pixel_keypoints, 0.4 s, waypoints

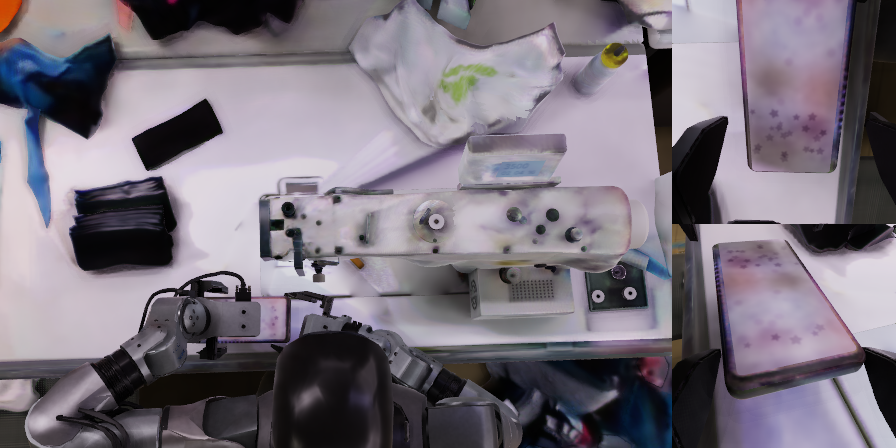R -84 158 1045, -91 -19 37, 26 -95 15, 78. L -177 151 1005, 21 17 96, -1 99 -17, 81. Camera 1104, 0 -15 -99

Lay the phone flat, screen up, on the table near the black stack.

R516672500443676502455614498 L354642545396695534398596534
